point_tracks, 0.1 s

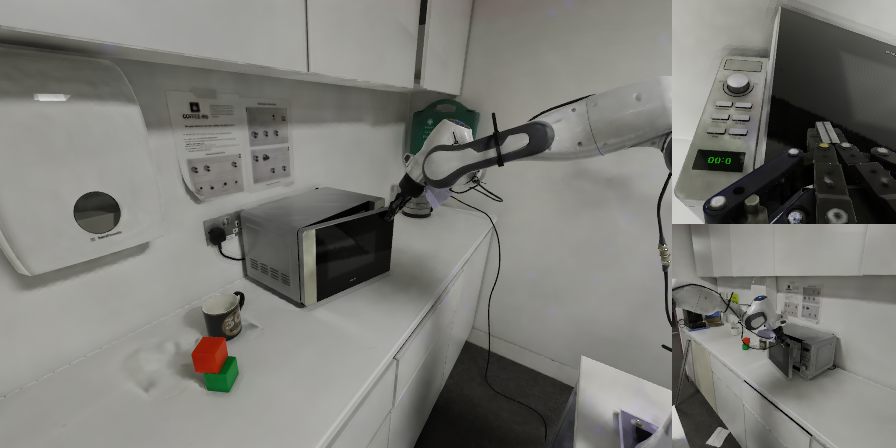R 173 -22 937, -41 69 60, -56 33 -76, 0. Camera 549, 0 -93 -36
0: (410.0, 189.1, 0.865)
1: (390.6, 216.4, 0.944)
2: (388.0, 218.3, 0.929)

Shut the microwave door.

0: (402.9, 185.7, 0.891)
1: (384.2, 212.2, 0.971)
2: (381.3, 213.7, 0.956)
